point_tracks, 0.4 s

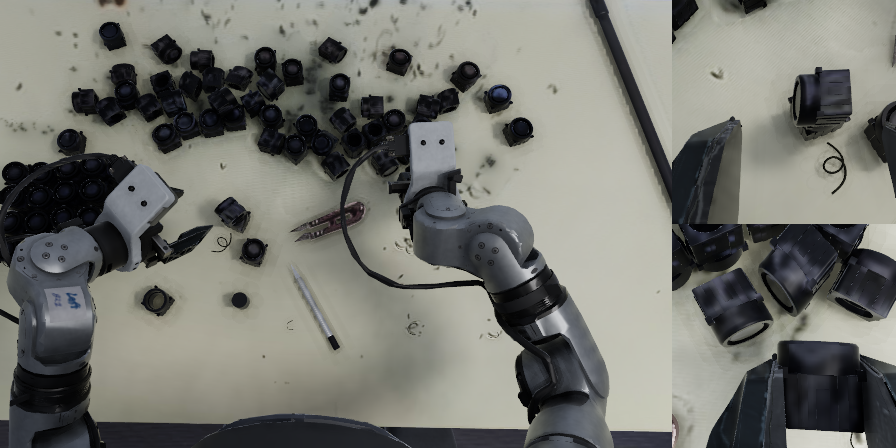R 103 -58 719, -3 -39 92, 100 -6 0, 26. L -168 -13 656, 56 -33 76, 67 72 -18, 50. Camera 731, 0 -24 -97
0: (435.6, 212.8, 0.609)
1: (399.7, 178.6, 0.719)
2: (435.9, 176.5, 0.720)
10: (98.1, 250.2, 0.564)
11: (209.0, 234.5, 0.649)
12: (171.1, 190.7, 0.662)

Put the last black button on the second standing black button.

0: (437.8, 212.8, 0.597)
1: (401.8, 177.5, 0.706)
2: (433.9, 175.7, 0.707)
10: (73.9, 251.7, 0.546)
11: (192.1, 235.1, 0.630)
12: (153.8, 190.2, 0.643)
